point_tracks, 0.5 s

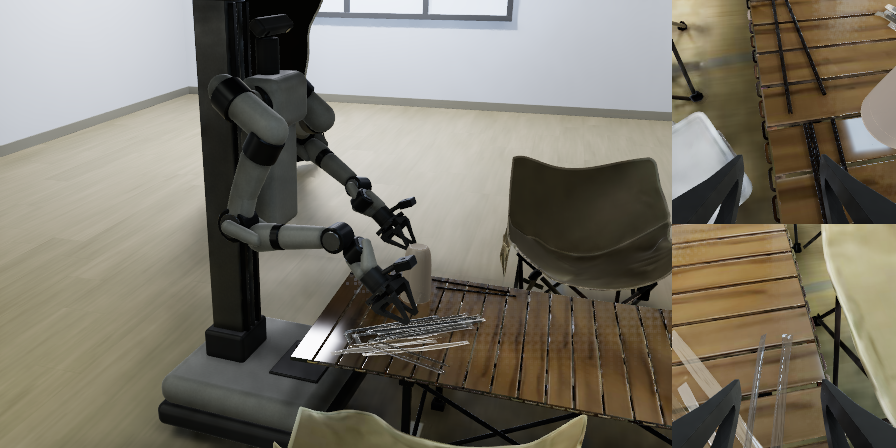R 167 208 1631, 69 72 -12, -46 30 -84, 50. L 218 59 2116, 67 73 -13, -45 27 -85, 49. Base. Camera 875, 0 -94 -34
0: (372.7, 276.8, 1.645)
1: (414.6, 308.9, 1.660)
2: (403.2, 321.2, 1.602)
10: (381.8, 214.6, 2.131)
11: (405.1, 247.4, 2.086)
12: (413.6, 240.6, 2.145)
base: (0.000, 0.000, 0.000)

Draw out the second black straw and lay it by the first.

0: (372.4, 277.0, 1.646)
1: (414.3, 309.1, 1.661)
2: (402.9, 321.5, 1.602)
10: (379.0, 213.2, 2.134)
11: (402.3, 246.2, 2.091)
12: (411.2, 238.4, 2.150)
